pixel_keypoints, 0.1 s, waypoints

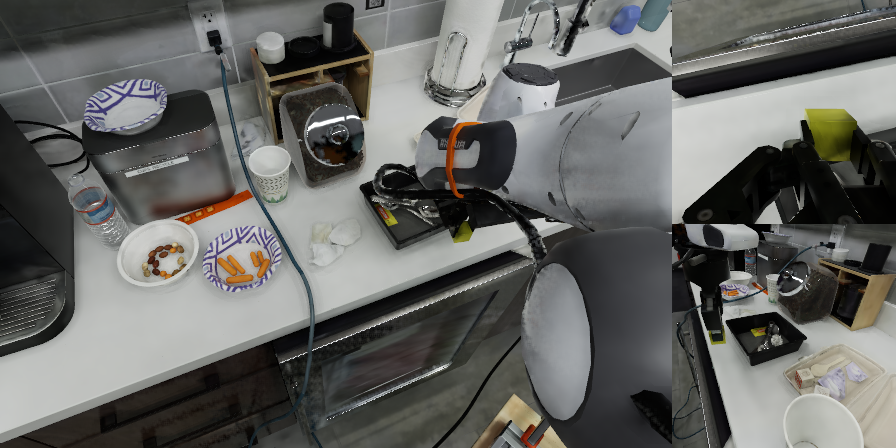R 241 10 824, -1 59 81, -98 14 -11, 30. Camera 759, 0 -60 -80

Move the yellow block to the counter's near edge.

R663426544649486537641490539
